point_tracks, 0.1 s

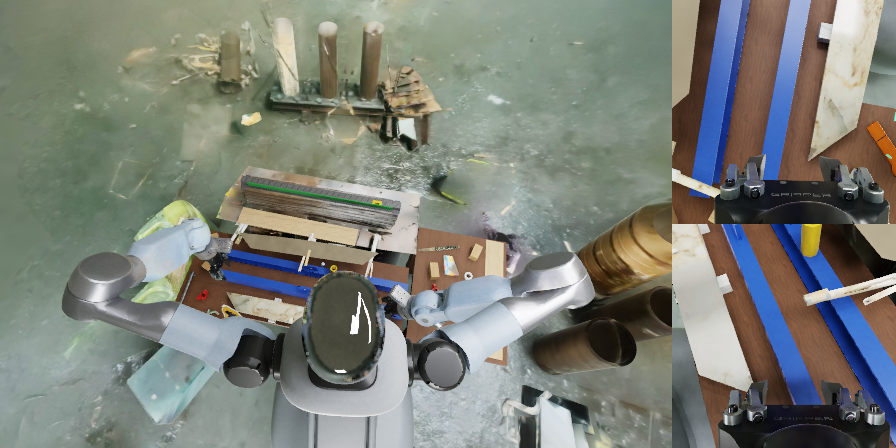R 150 305 1291, -40 21 89, 57 -71 42, 57. L -402 181 1303, 7 51 86, -7 86 -50, 57. Camera 1794, -2 -47 -88
0: (394.7, 307.3, 1.183)
1: (371.3, 315.7, 1.275)
2: (382.2, 298.8, 1.307)
10: (215.4, 259.1, 1.200)
11: (224.9, 282.6, 1.284)
12: (229.5, 263.3, 1.323)

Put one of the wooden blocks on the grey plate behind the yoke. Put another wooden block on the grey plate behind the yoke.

0: (410.5, 298.1, 1.194)
1: (386.7, 302.9, 1.294)
2: (400.8, 289.3, 1.319)
10: (211.0, 241.2, 1.214)
11: (217.2, 265.4, 1.298)
12: (219.8, 247.1, 1.336)
